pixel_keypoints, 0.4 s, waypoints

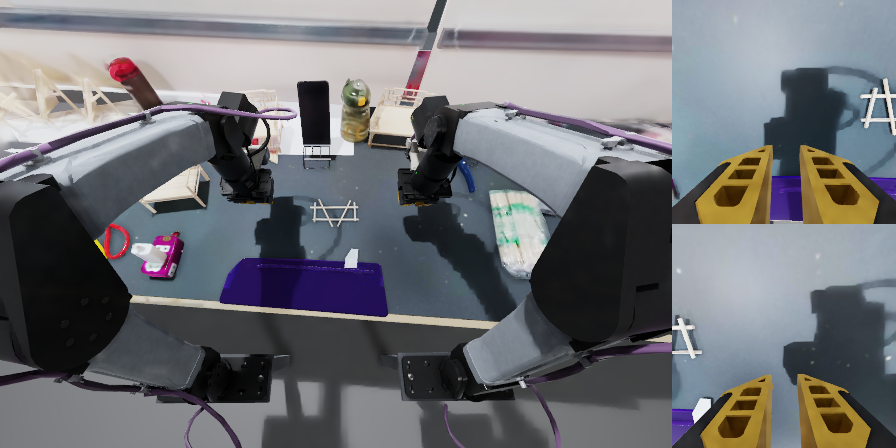R 178 -54 571, -2 36 93, 100 1 1, 17. L -175 -57 558, 2 31 95, 100 0 -2, 18. Camera 563, 0 -46 -89

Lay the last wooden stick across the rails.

R599420471568460480587460481 L403423502431463502418463501
